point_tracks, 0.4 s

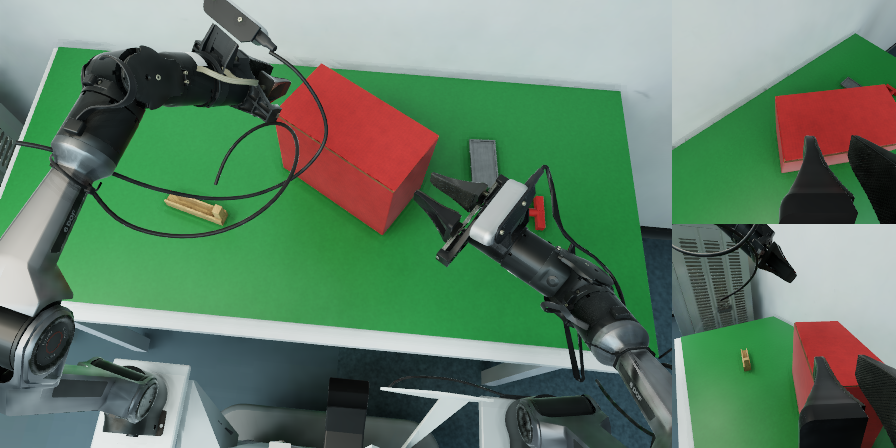R 129 -44 674, -76 -57 32, 65 -72 25, 28. L -85 -195 676, 55 -25 80, 69 67 -27, 30. Camera 861, 0 -38 -93
0: (509.8, 242.9, 0.636)
1: (421.3, 203.7, 0.668)
2: (442.9, 178.3, 0.680)
10: (205.4, 80.9, 0.581)
11: (285.4, 90.1, 0.669)
12: (261.0, 68.3, 0.683)

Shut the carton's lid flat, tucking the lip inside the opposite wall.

done
